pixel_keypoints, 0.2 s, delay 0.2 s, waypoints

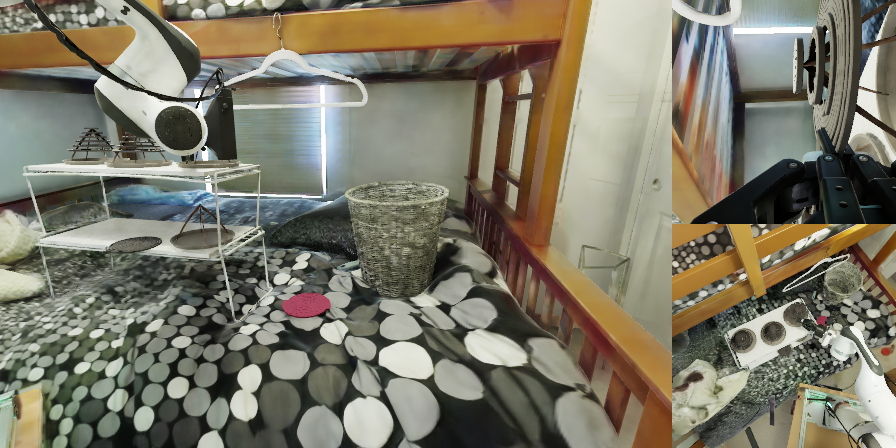R -367 -222 869, -34 -21 91, 1 97 23, 5. Camera 587, -2 -95 -31

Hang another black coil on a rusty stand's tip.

R350369512353364511353375510
